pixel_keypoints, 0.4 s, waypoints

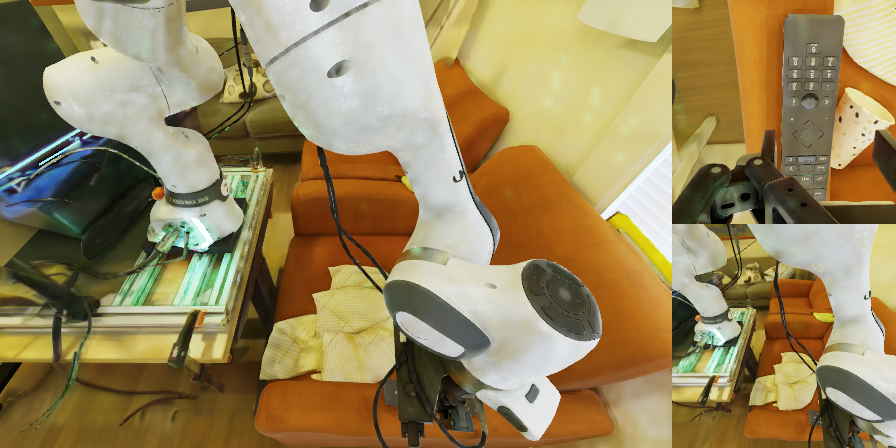R 171 286 482, -5 66 75, 7 -74 66, 65. Camera 826, -3 -68 -73

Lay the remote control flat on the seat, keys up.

R618733592596802571590719573
